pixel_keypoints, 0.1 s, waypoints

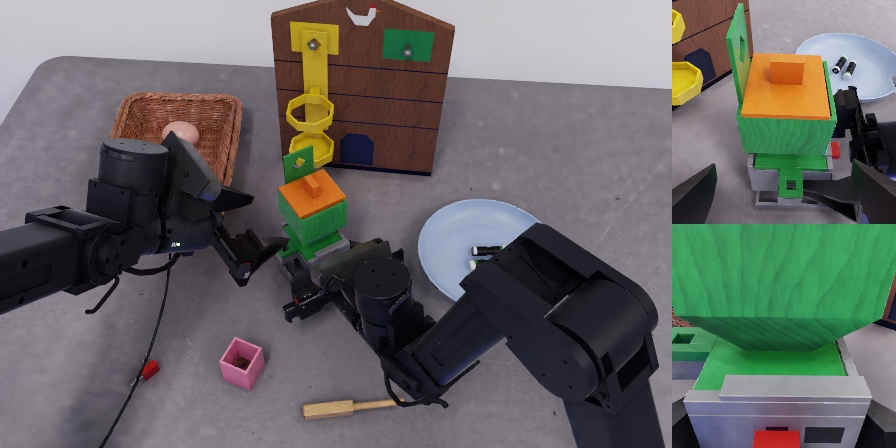R -26 38 866, -50 -51 70, 86 -39 34, 60. L -88 -3 774, 73 -5 68, 56 62 -55, 80. Camera 743, 0 -64 -77

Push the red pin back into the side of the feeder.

R529621500468551508493533492 L310529468397622497345555496
